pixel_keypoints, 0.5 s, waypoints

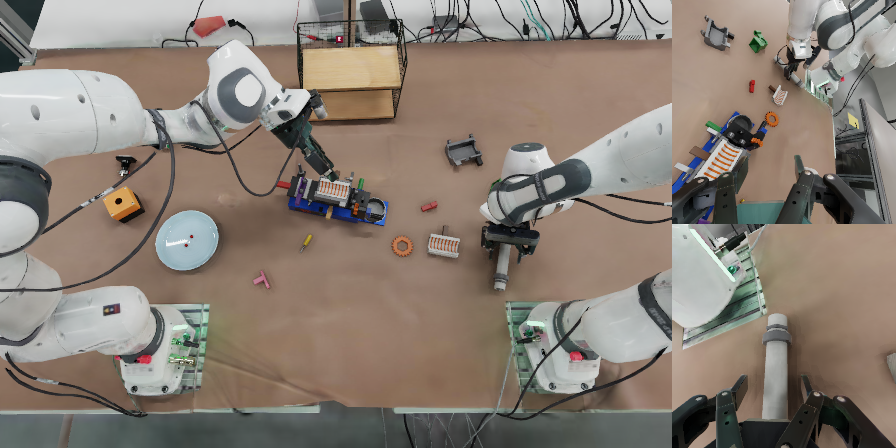R 480 98 1053, 11 79 61, -92 -15 36, 66. L -12 -125 888, 60 60 52, 18 54 -82, 56. Camera 1055, -2 -33 -94

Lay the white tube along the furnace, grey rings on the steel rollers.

R674502498681555500652547497 L463369500498432503493414497
